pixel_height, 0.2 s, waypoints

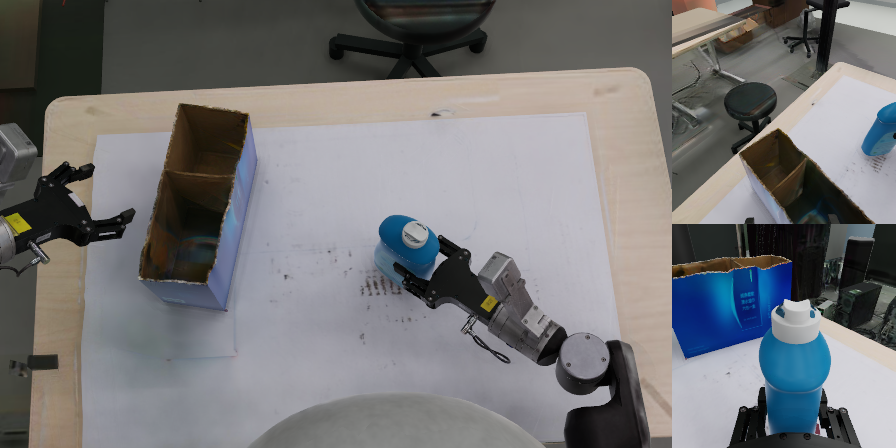R 109 1055 303, -76 21 61, 63 -1 78, 45. L -273 884 330, 58 59 55, 69 1 -73, 69. Camera 1169, 0 95 32, 100 0 0

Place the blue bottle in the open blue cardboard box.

R414249127500507500455 L157200283502500497500
